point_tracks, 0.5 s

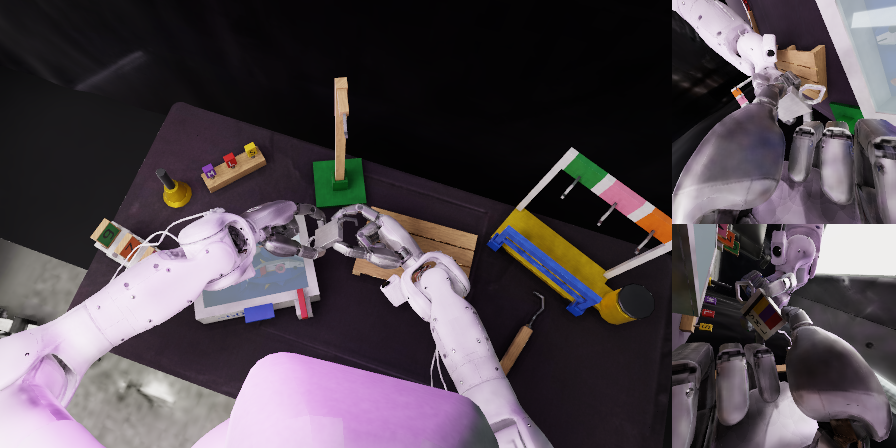R 4 19 929, -99 0 -12, 7 81 -58, 45, tips -55 -67 198, -52 -123 198, -27 -77 97, -7 -80 91, 11 -88 81. L -33 31 942, 72 43 55, -1 -78 62, 43, tips -52 69 195, -52 124 196, -27 77 97, -6 80 92, 12 87 83. Camera 1032, 0 -34 -94
0: (401.8, 234.3, 0.943)
1: (337.1, 220.0, 0.948)
2: (339.6, 249.0, 0.910)
3: (-0.055, -0.067, 0.198)
4: (-0.052, -0.123, 0.198)
5: (-0.027, -0.077, 0.097)
6: (-0.007, -0.080, 0.091)
7: (0.011, -0.088, 0.081)
10: (267.6, 211.8, 0.876)
11: (318.5, 227.1, 0.961)
12: (318.1, 254.1, 0.922)
13: (-0.052, 0.069, 0.195)
14: (-0.052, 0.124, 0.196)
15: (-0.027, 0.077, 0.097)
16: (-0.006, 0.080, 0.092)
17: (0.012, 0.087, 0.083)

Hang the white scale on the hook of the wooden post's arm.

0: (402.0, 234.1, 0.944)
1: (338.2, 229.5, 0.936)
2: (338.9, 238.4, 0.925)
10: (268.1, 212.1, 0.876)
11: (319.4, 223.2, 0.968)
12: (318.2, 260.0, 0.914)
13: (-0.057, 0.059, 0.196)
14: (-0.055, 0.132, 0.197)
